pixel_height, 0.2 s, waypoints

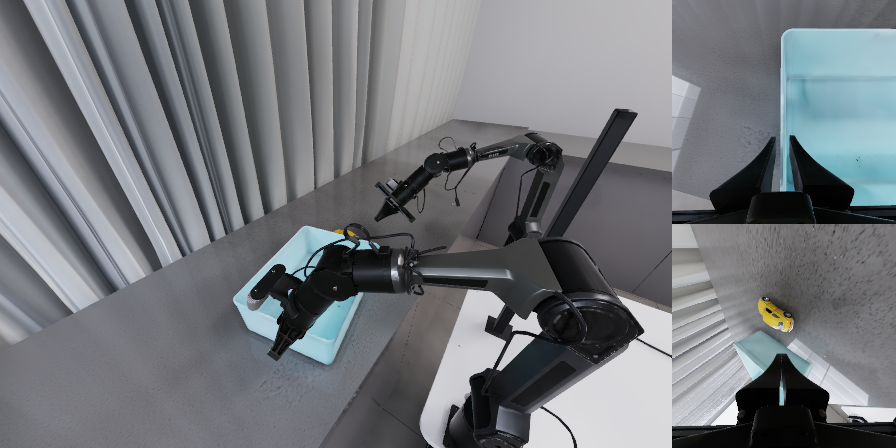R 133 423 673, -70 70 -17, 71 64 -29, 0. L -94 441 299, -43 88 18, 38 -1 93, 16. Camera 533, 0 55 83, 100 0 0

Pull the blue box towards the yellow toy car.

R378218110 L289327093500500500520
